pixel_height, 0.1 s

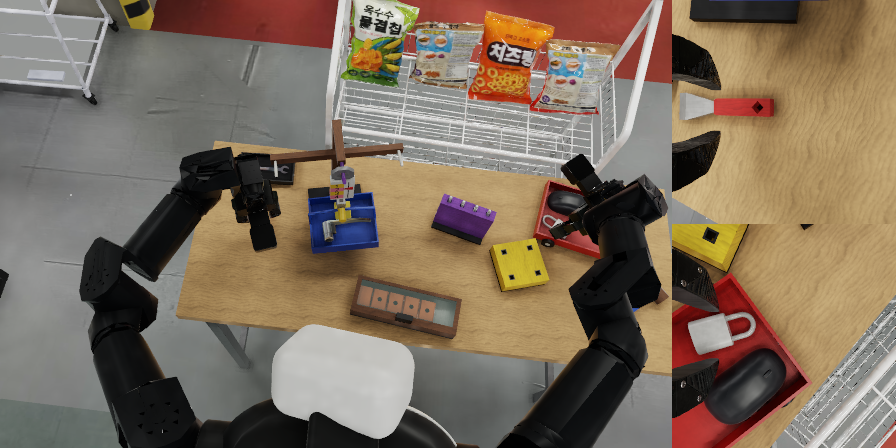R 554 1285 551, -7 97 24, 83 -8 55, 50. L -156 1264 557, -3 99 14, -98 0 -22, 47. Camera 1328, 1 92 39, 100 -2 0

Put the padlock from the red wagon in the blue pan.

R561226037500500500501 L260217064500500500501
